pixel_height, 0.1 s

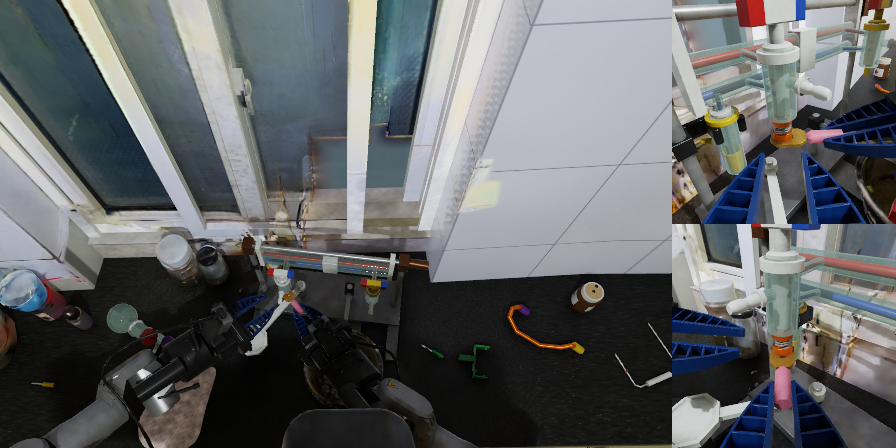R -96 1140 367, -58 24 78, 79 -3 61, 13. L -170 1126 377, 78 15 61, 61 0 -79, 29. Camera 1316, -1 89 45, 100 2 0

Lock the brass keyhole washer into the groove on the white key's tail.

R301312174500500500487 L266305189500500500501
